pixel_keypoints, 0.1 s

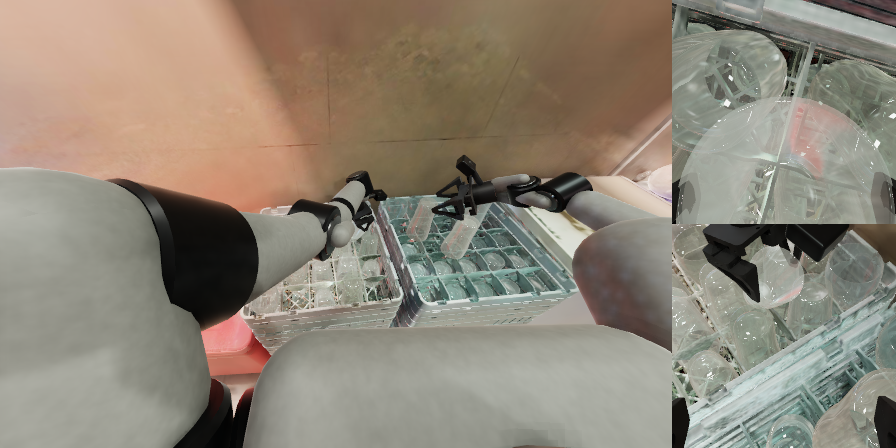R 298 -65 618, -74 14 66, 45 -63 64, 81. L 92 -7 797, 23 61 76, 38 66 -65, 74. Base. Camera 1410, 0 -70 -71

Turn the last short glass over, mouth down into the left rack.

R651452501599483496604452505 L517464502525504521519490486 B500500500
